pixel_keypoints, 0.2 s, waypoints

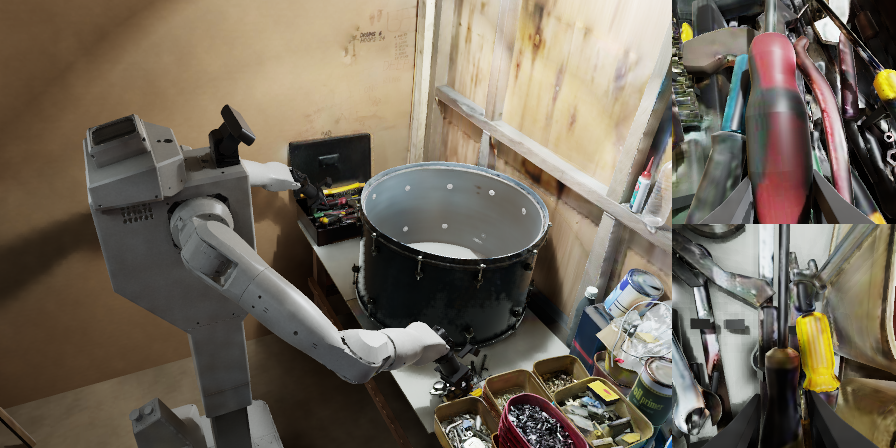R 392 508 1827, 47 78 41, 45 19 -88, 29. L -44 -85 2606, 64 50 58, 14 67 -73, 34. Base. Camera 1500, 0 -83 -56

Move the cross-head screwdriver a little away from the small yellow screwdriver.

R612706501621740503633752499 L472452502490475506489470497 B500500500
